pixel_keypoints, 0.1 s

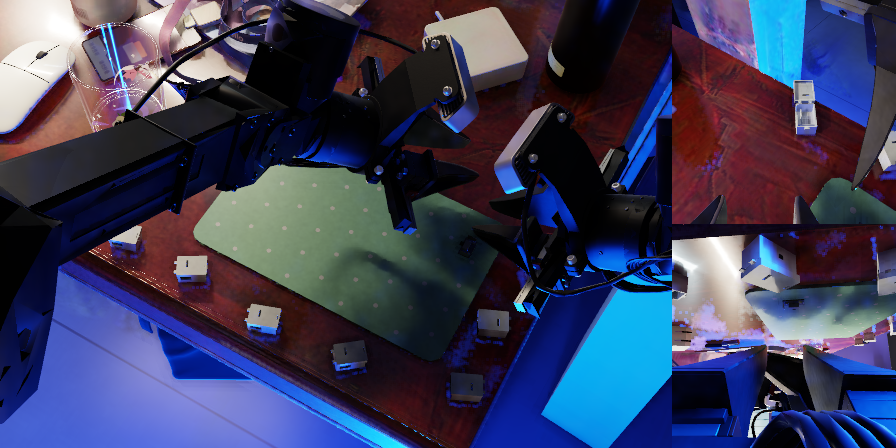R 131 -3 772, -71 -9 70, -55 69 -47, 26. L 106 -57 801, 86 14 48, 14 85 -50, 30. Camera 704, 3 -52 -85

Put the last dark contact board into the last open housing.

R781519516655483509636539511 L503366504629447502616370505
